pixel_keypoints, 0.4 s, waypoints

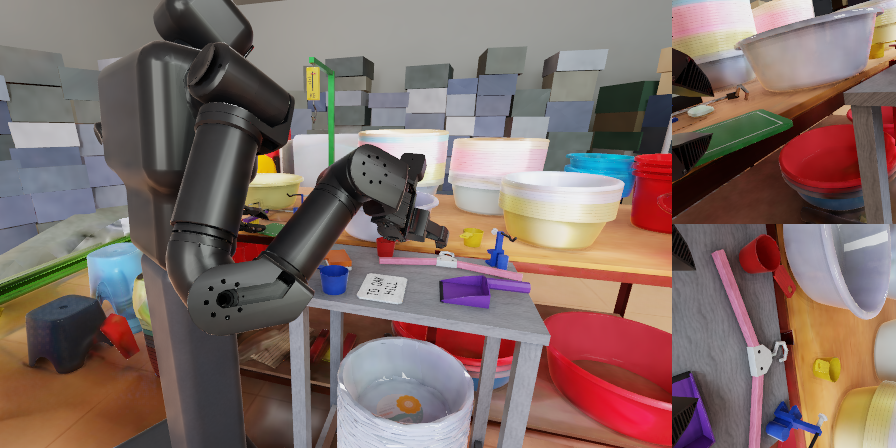R 187 41 766, 38 35 86, 88 14 -45, 94. L -245 -6 1128, 86 18 47, -36 87 33, 31. Camera 360, 0 -96 -28

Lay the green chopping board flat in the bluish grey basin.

L386517489422522494423504498
